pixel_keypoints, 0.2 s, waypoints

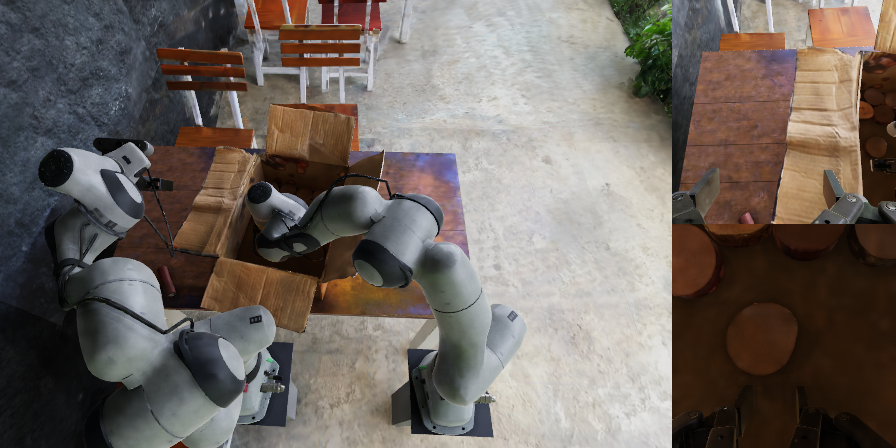R -202 54 1356, 1 39 92, 100 7 -4, 40. L -481 -99 1031, 3 0 100, 100 6 -3, 87. Camera 1242, 0 -49 -87

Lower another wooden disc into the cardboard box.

R434501506434521505448522506 L293437500341446500298443500
